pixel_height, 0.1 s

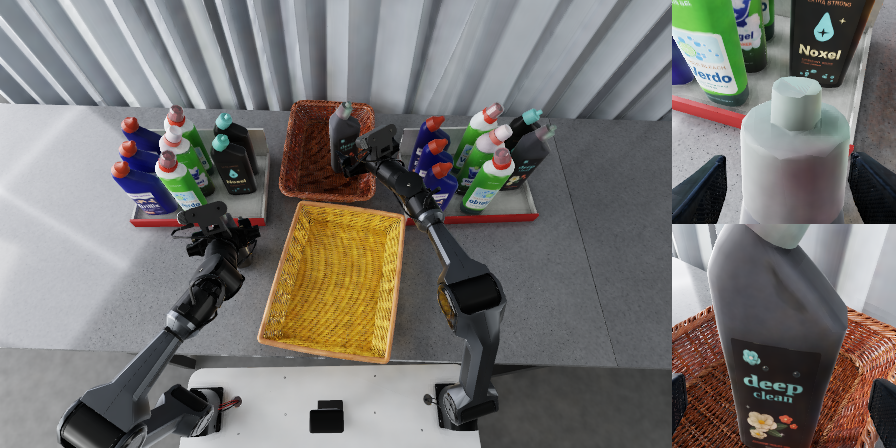R 56 767 588, -51 36 78, 84 -1 55, 99. L -239 749 355, -25 65 72, 95 1 32, 68. Camera 926, 1 90 44, 100 -1 0

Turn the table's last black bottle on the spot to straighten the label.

R357146158500500500501 L224227178501499499459
